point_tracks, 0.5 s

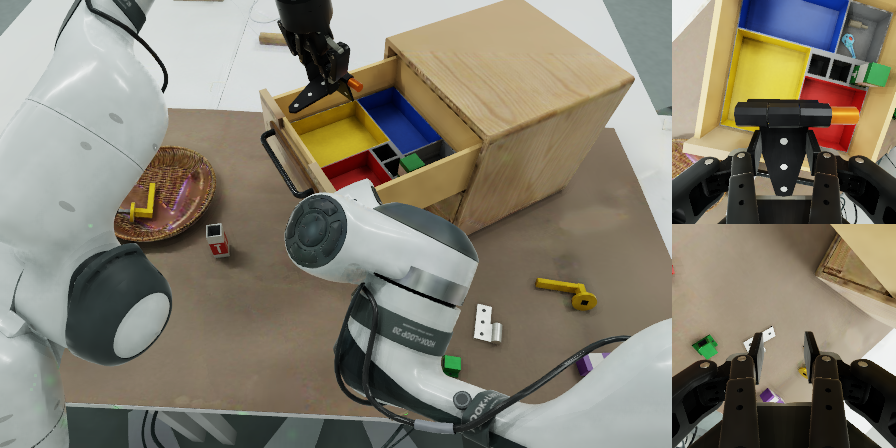R 114 61 719, 39 16 91, 40 -92 -1, 34. L -22 -234 733, 16 50 85, 66 58 -47, 43. Camera 862, 0 -57 -82
0: (385.4, 255.2, 0.610)
1: (400.5, 278.0, 0.719)
2: (413.9, 246.9, 0.719)
10: (306.9, 14.3, 0.631)
11: (335.5, 89.0, 0.718)
12: (310.3, 72.0, 0.748)

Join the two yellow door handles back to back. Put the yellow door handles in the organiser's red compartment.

0: (430.0, 257.3, 0.624)
1: (434.6, 286.9, 0.730)
2: (446.7, 256.4, 0.736)
10: (332.6, 39.6, 0.693)
11: (350.4, 102.5, 0.789)
12: (332.8, 85.7, 0.811)
